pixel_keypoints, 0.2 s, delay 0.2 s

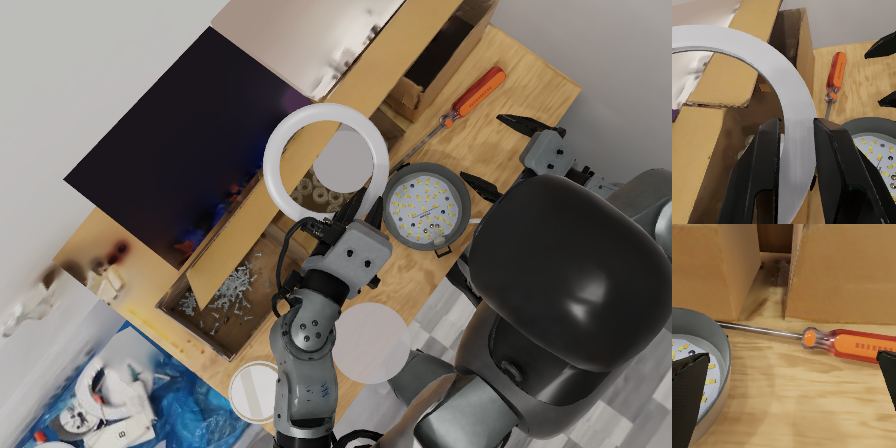R 189 -95 971, -78 -46 41, 56 -82 15, 82. L 36 -25 841, 42 -79 44, 83 53 17, 15. Camera 1010, 0 -15 -99

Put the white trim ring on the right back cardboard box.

L483496489531374498516362503
